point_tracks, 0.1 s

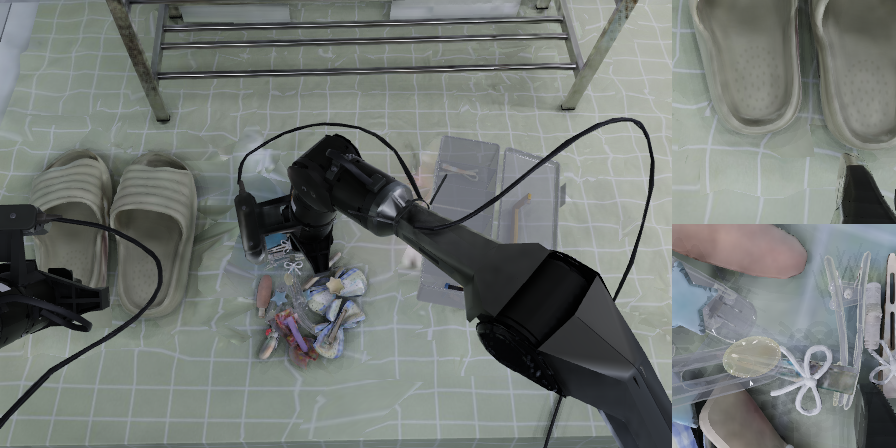R -45 21 826, -15 33 93, -23 -93 29, 13. L -288 66 631, -1 -6 100, 100 -2 0, 20. Camera 761, 0 -45 -89
0: (313.0, 208.1, 0.714)
1: (306.1, 250.3, 0.821)
2: (301.0, 227.7, 0.831)
10: (-0.4, 309.6, 0.512)
11: (81.9, 285.8, 0.631)
12: (43.8, 286.7, 0.631)

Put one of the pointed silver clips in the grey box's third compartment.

0: (311.9, 210.3, 0.715)
1: (305.5, 250.3, 0.823)
2: (301.3, 231.8, 0.831)
10: (-0.4, 309.6, 0.511)
11: (81.5, 285.9, 0.631)
12: (44.1, 286.7, 0.631)
